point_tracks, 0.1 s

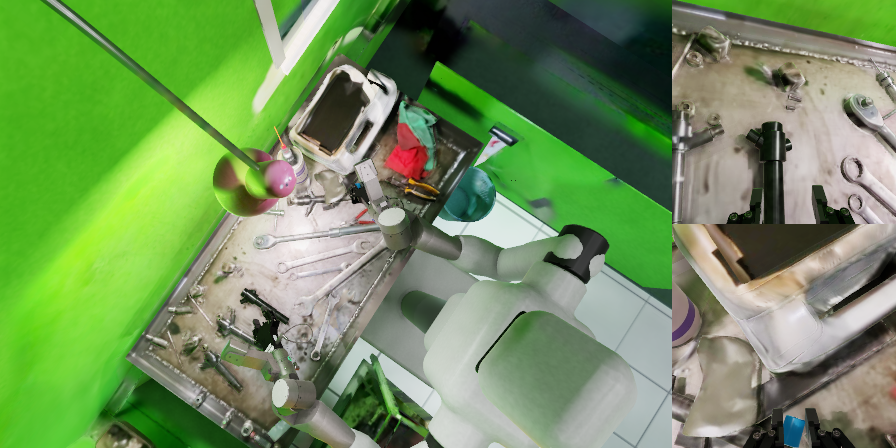R 63 -114 1163, -32 -48 82, 90 -41 11, 17. L -206 255 1098, -41 -53 74, 54 -80 -26, 39. Camera 1212, -1 -9 -100
0: (374.1, 202.9, 1.065)
1: (352.1, 187.3, 1.161)
2: (363.6, 182.2, 1.165)
10: (273.9, 350.2, 1.009)
11: (266.1, 309.0, 1.091)
12: (255.5, 324.8, 1.106)

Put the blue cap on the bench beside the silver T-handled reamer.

0: (373.3, 203.0, 1.065)
1: (353.8, 186.3, 1.162)
2: (360.0, 183.5, 1.164)
10: (273.9, 350.3, 1.009)
11: (266.2, 308.8, 1.090)
12: (255.3, 325.0, 1.106)
